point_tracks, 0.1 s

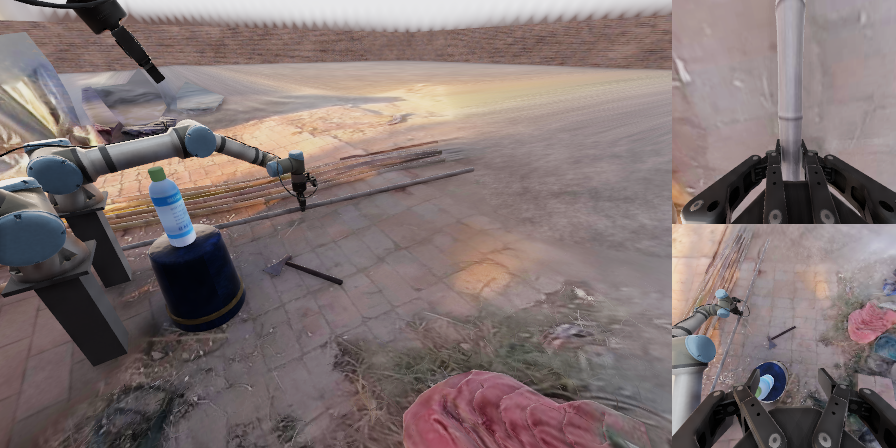R -400 -328 644, 40 61 68, 53 45 -72, 88. L -187 -87 1573, 6 84 54, 33 49 -81, 27. Camera 848, 0 -85 -52
0: (110.3, 22.4, 0.562)
1: (158.3, 78.3, 0.683)
2: (162.4, 82.2, 0.605)
10: (299.6, 188.8, 1.508)
11: (303.4, 210.4, 1.554)
12: (301.4, 206.5, 1.592)

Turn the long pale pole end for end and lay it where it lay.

10: (299.8, 187.3, 1.506)
11: (303.1, 207.8, 1.563)
12: (302.2, 206.2, 1.580)
